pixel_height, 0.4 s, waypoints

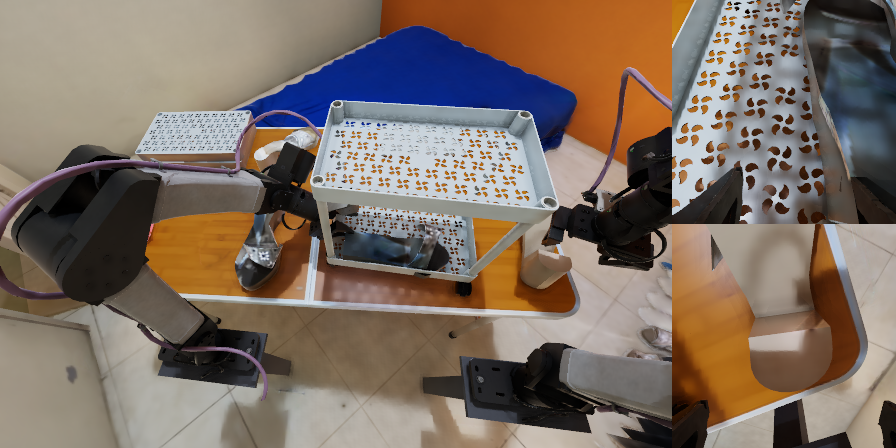R 428 485 214, 6 100 5, 89 -4 -46, 89. L 8 528 310, 81 59 -6, -8 1 -100, 49. Camera 620, -5 86 51, 100 5 0

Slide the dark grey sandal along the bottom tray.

R575250135500500500501 L348221099501500500501
